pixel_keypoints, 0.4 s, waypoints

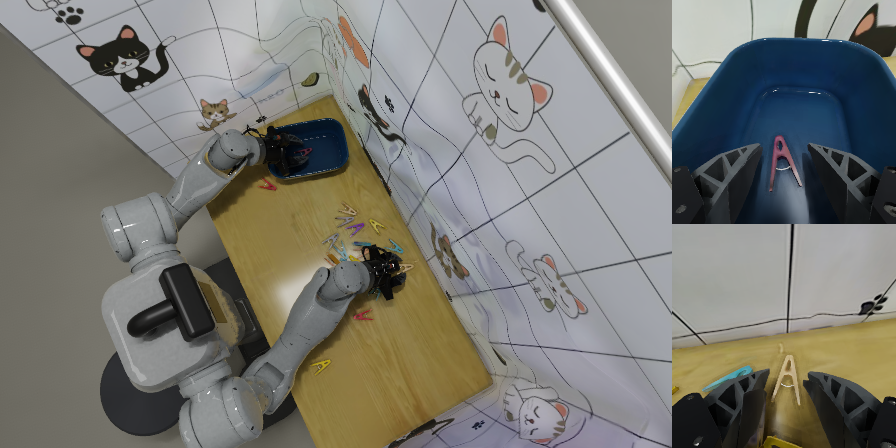R 176 123 1251, 70 -6 71, 29 94 -20, 36. L -101 -218 1337, 70 -12 70, 32 93 -17, 42. Camera 1298, 0 -21 -98

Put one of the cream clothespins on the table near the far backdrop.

R543574528566549527573581526 L432389481469403481461371482
